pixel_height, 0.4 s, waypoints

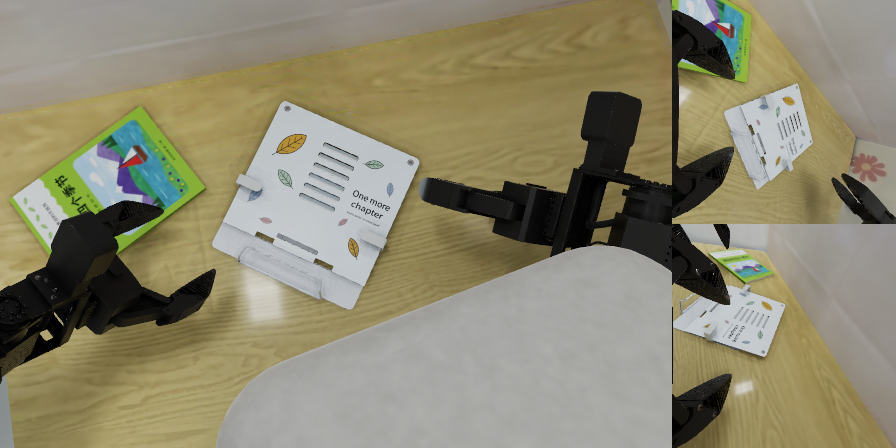R 131 776 209, -54 75 39, 82 57 2, 92. L -172 800 154, 56 67 50, 67 -1 -74, 92. Camera 885, 0 98 21, 100 0 0

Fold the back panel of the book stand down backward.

done
